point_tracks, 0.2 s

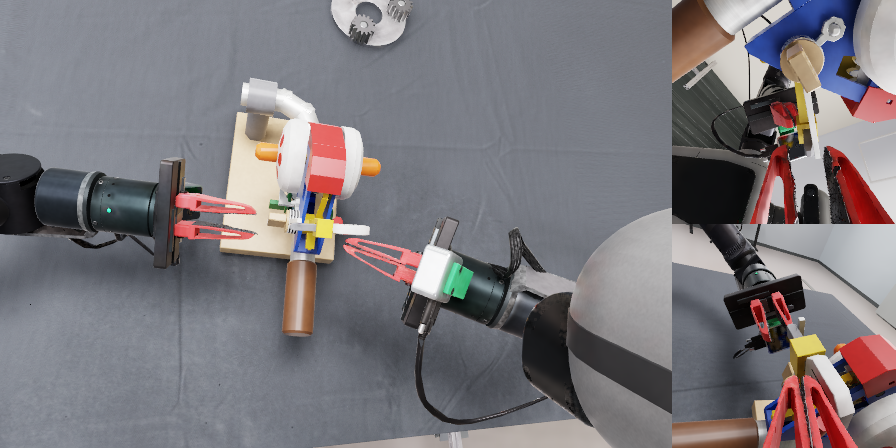R 23 25 508, -93 -35 10, 36 -93 5, 0. L -97 -2 524, 99 12 7, 13 -98 -18, 17. Camera 700, 24 -32 -92
0: (473.0, 292.2, 0.497)
1: (355.0, 257.8, 0.508)
2: (362.1, 239.2, 0.509)
10: (123.6, 207.9, 0.515)
11: (243.7, 204.1, 0.521)
12: (240.3, 239.1, 0.527)

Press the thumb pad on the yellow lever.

0: (475.3, 280.2, 0.496)
1: (357.4, 244.6, 0.507)
2: (364.7, 226.1, 0.507)
10: (123.6, 208.1, 0.516)
11: (243.8, 204.1, 0.521)
12: (240.3, 239.5, 0.528)
